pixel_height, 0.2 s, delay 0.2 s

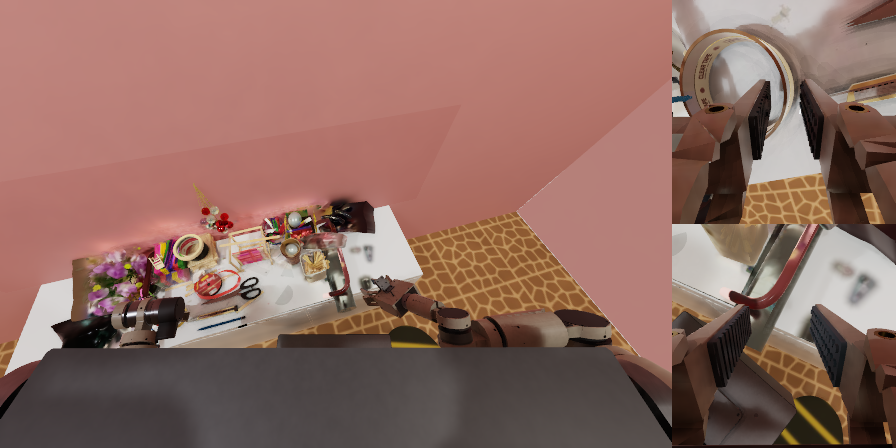R 108 713 215, -37 82 44, 76 0 65, 40. L -531 839 150, -21 96 16, 98 22 -2, 19. Base. Head 0 58. Camera 878, 0 85 53, 100 0 0

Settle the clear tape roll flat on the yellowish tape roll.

R369287165500500500501 L180313077498510498541 B500500500
